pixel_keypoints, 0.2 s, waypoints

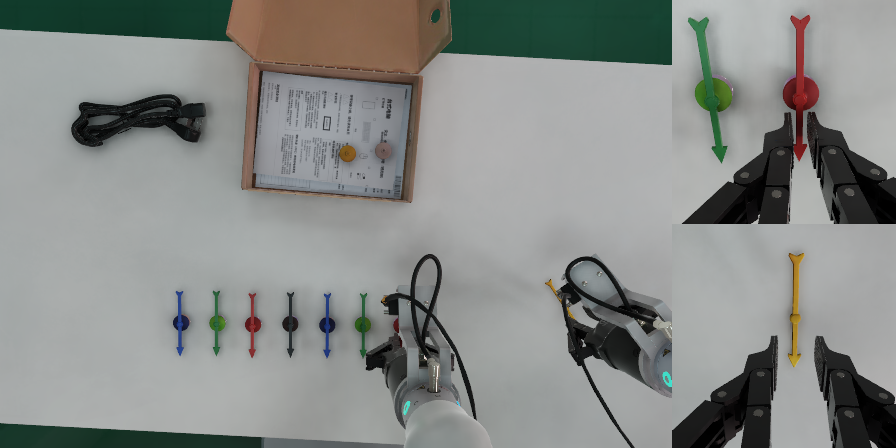R 352 135 797, 4 -2 100, 83 -56 -4, 25. L 97 173 823, 0 -7 100, 100 1 0, 11. Camera 835, 0 7 -100

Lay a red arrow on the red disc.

R782667500730651500755627500 L577712497580673498551673498
